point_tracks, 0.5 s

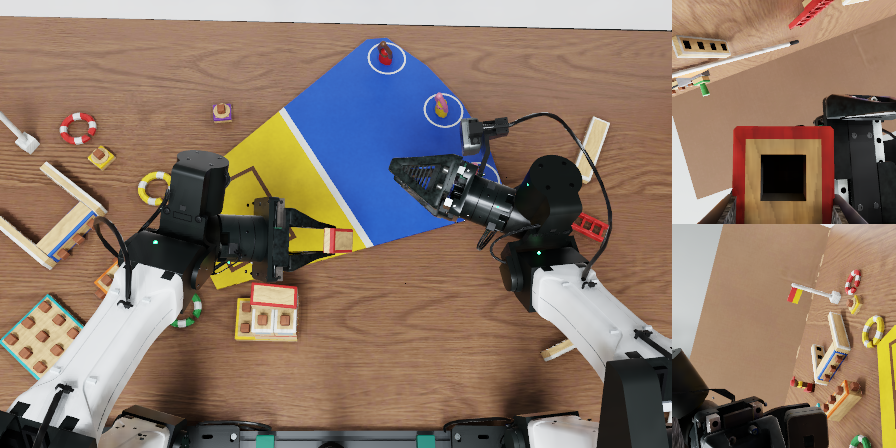R 85 -67 738, -92 -36 18, 17 7 98, 84. L -13 21 740, 91 3 41, 3 -100 1, 31. Camera 893, 3 -36 -93
0: (491.1, 205.1, 0.717)
1: (399.0, 165.7, 0.687)
2: (403.6, 178.3, 0.789)
10: (234.4, 238.4, 0.690)
11: (326.1, 220.7, 0.740)
12: (325.1, 259.7, 0.740)

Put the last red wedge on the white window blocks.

0: (497.1, 187.4, 0.726)
1: (402.7, 186.5, 0.685)
2: (401.4, 191.7, 0.790)
10: (233.7, 238.1, 0.689)
11: (324.9, 230.8, 0.740)
12: (324.6, 246.3, 0.740)
